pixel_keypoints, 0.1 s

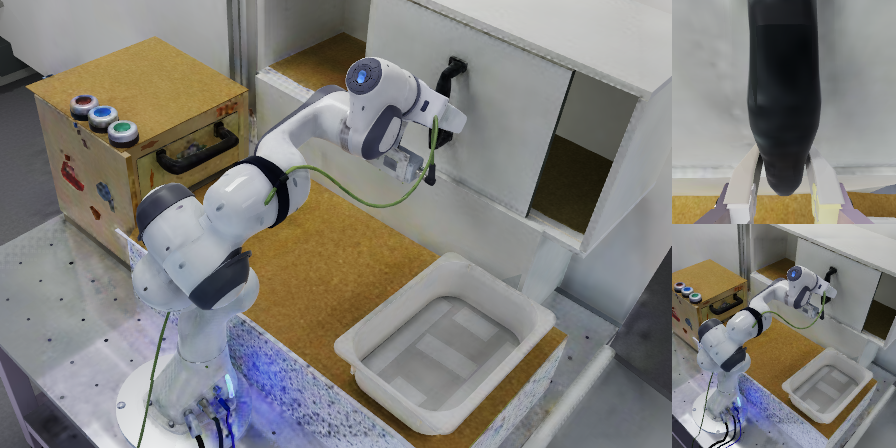R 222 -233 1563, 52 6 85, 74 47 -48, 29. Camera 1247, 5 -75 -66

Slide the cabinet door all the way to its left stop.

R564308513586323508593328517
